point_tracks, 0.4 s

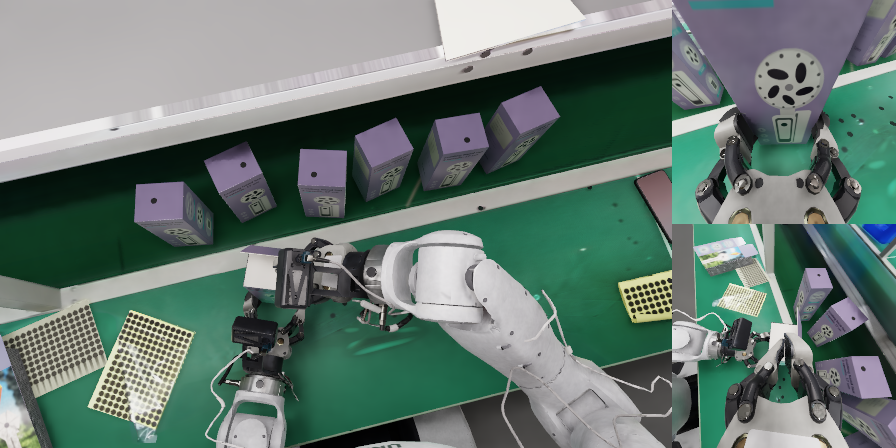R -78 64 672, -87 1 49, 7 -99 13, 0. L -103 127 858, 13 -91 40, 99 13 -3, 81. Camera 921, 0 -25 -97
0: (356.5, 272.9, 0.614)
1: (280.8, 276.1, 0.671)
2: (281.9, 262.1, 0.673)
10: (267.3, 361.0, 0.810)
11: (306.8, 297.4, 0.857)
12: (252.5, 290.2, 0.860)

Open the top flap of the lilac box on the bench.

0: (360.5, 244.4, 0.619)
1: (285.3, 249.4, 0.677)
2: (286.5, 235.6, 0.679)
10: (267.7, 361.9, 0.811)
11: (302.0, 297.9, 0.859)
12: (258.8, 291.9, 0.861)
